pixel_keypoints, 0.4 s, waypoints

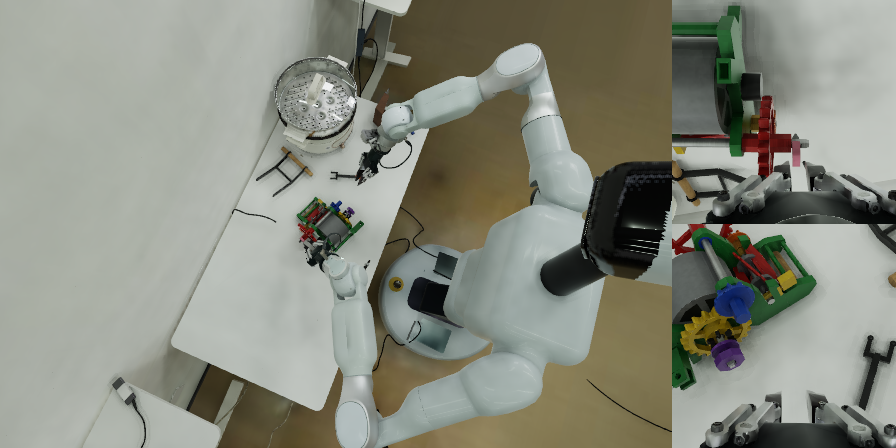R 83 -158 1314, -38 55 74, -27 -83 48, 23. L -103 65 1216, -47 -29 83, -70 69 -16, 14. Camera 1336, 0 -23 -97

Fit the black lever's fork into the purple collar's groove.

R554408512536429527536418517 L486547500468531501473525499
